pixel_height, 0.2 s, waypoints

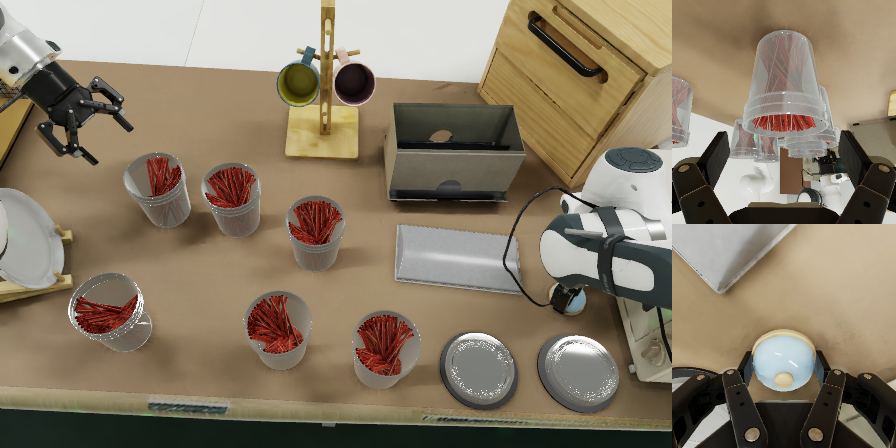R 461 846 375, 13 98 -15, 70 2 72, 64. L -371 705 591, 63 70 -34, 48 0 87, 88. Camera 857, 3 85 53, 100 -4 0

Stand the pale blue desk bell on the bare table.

R573297009501500498519 L115147151500500501500
